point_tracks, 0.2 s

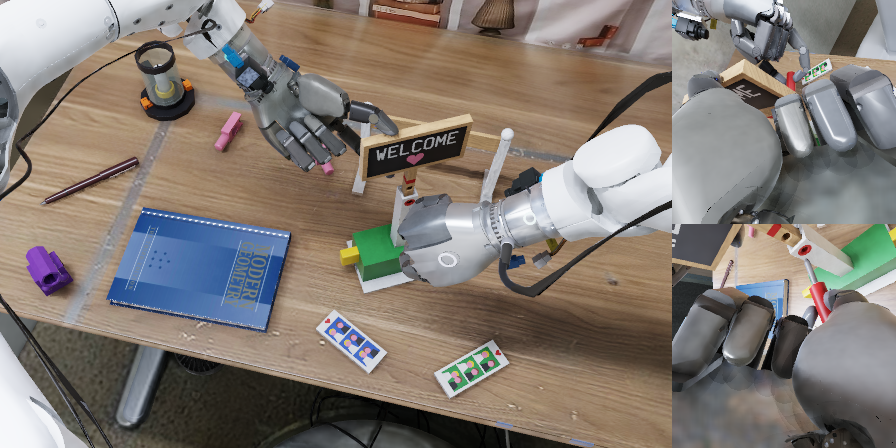R 114 22 836, -13 -23 96, 95 -32 5, 12, tips -39 -154 232, -38 -173 231, -11 -138 135, 9 -142 131, 21 -151 119. L 52 -82 778, 73 57 -38, 0 55 83, 66, tips -63 135 231, -64 216 230, -18 148 133, 0 151 127, 13 162 117. Camera 903, 0 -52 -86
0: (455.2, 270.4, 0.721)
1: (414.4, 245.7, 0.835)
2: (438.6, 237.5, 0.837)
3: (-0.039, -0.154, 0.232)
4: (-0.038, -0.173, 0.231)
5: (-0.011, -0.138, 0.135)
6: (0.009, -0.142, 0.131)
7: (0.021, -0.151, 0.119)
10: (307.3, 102.8, 0.823)
11: (378.6, 176.5, 0.814)
12: (382.5, 129.2, 0.742)
13: (-0.063, 0.135, 0.231)
14: (-0.064, 0.216, 0.230)
15: (-0.018, 0.148, 0.133)
16: (0.000, 0.151, 0.127)
17: (0.013, 0.162, 0.117)

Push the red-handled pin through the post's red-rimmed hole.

0: (455.4, 270.6, 0.721)
1: (419.1, 244.2, 0.836)
2: (434.1, 239.1, 0.837)
10: (307.4, 106.6, 0.829)
11: (379.1, 168.9, 0.802)
12: (381.0, 145.8, 0.766)
13: (-0.063, 0.134, 0.231)
14: (-0.064, 0.215, 0.230)
